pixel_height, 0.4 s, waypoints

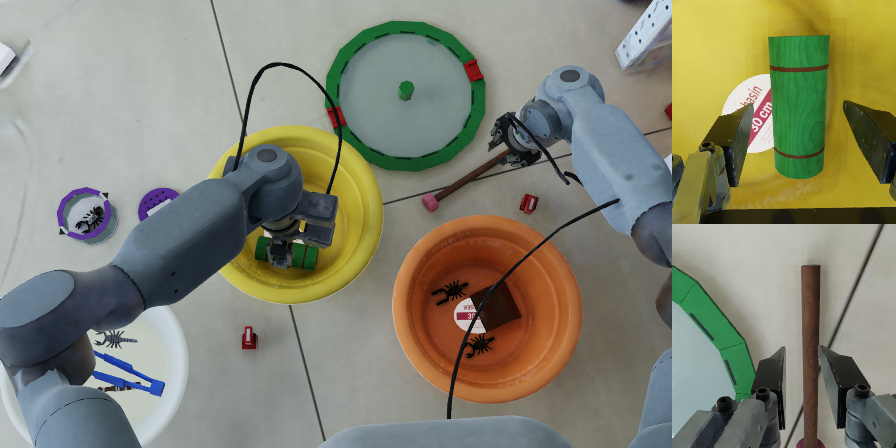R 278 1388 458, -17 98 6, 55 14 -83, 23. L -75 1374 290, 6 99 -9, -19 -8 -98, 59. Camera 1433, 0 97 23, 100 0 0

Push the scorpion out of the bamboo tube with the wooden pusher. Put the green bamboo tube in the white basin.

R494162014499501499501 L291253027499500501501
